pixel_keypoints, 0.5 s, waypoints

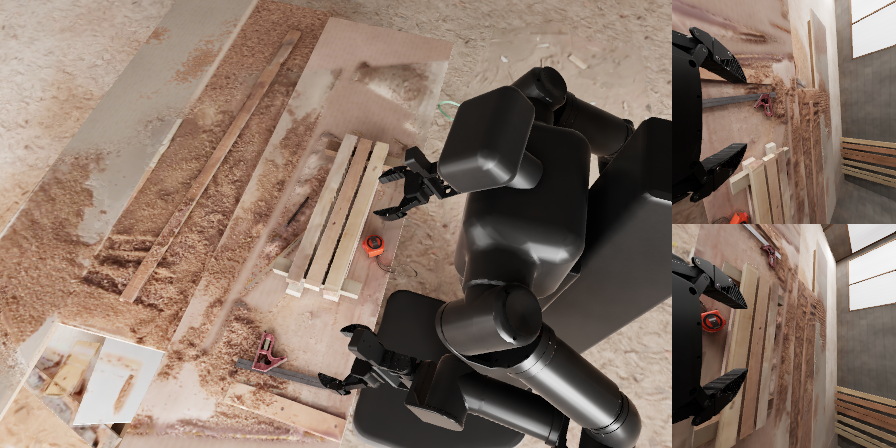R 106 -71 1357, -80 19 56, 16 -84 51, 105. L -16 302 1151, -71 0 71, 44 -78 45, 105. Camera 1329, 0 -50 -86

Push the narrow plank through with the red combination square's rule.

R570426506533464521540426511 L517705508494670506475709523
